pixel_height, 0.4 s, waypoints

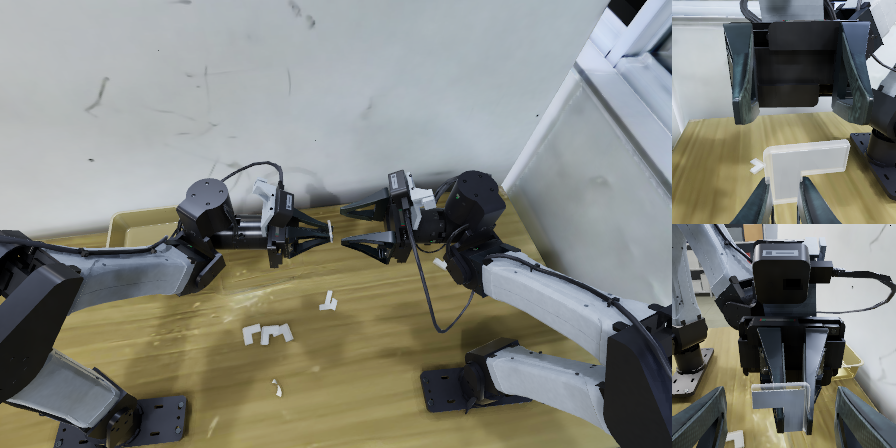R 50 474 305, -100 1 -3, -3 3 100, 56. L 12 509 312, 100 1 4, 4 -4 -100, 15. Camera 729, 5 84 54, 100 -6 0

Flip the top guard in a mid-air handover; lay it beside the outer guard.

R334230245499500500501 L325232223501500499495
